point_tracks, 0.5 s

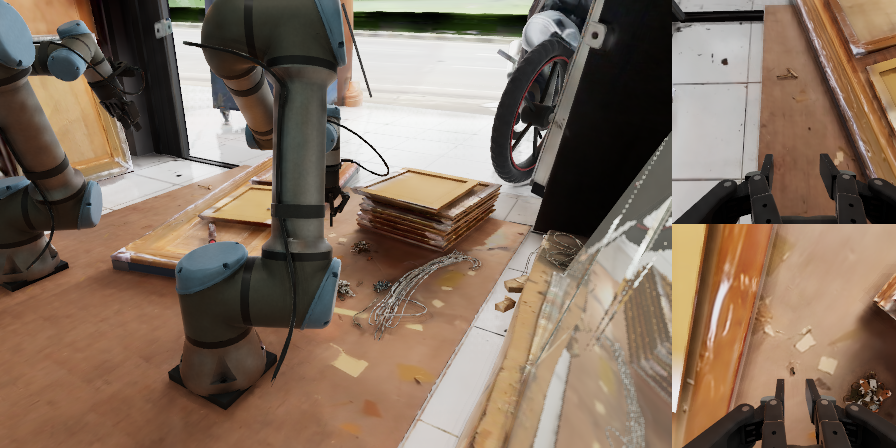R -28 -7 1285, 0 91 41, 100 0 0, 24. L -641 -306 1411, 22 68 70, 85 21 -48, 49. Camera 575, 0 -91 -41
0: (325.8, 181.8, 1.236)
1: (318.6, 221.7, 1.285)
2: (334.0, 221.7, 1.285)
10: (110.4, 93.1, 1.327)
11: (139.4, 128.0, 1.395)
12: (125.3, 125.6, 1.428)

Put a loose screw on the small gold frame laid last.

0: (325.8, 192.2, 1.247)
1: (318.7, 231.4, 1.295)
2: (334.1, 231.3, 1.296)
10: (110.3, 93.1, 1.327)
11: (139.4, 128.0, 1.395)
12: (125.3, 125.6, 1.428)
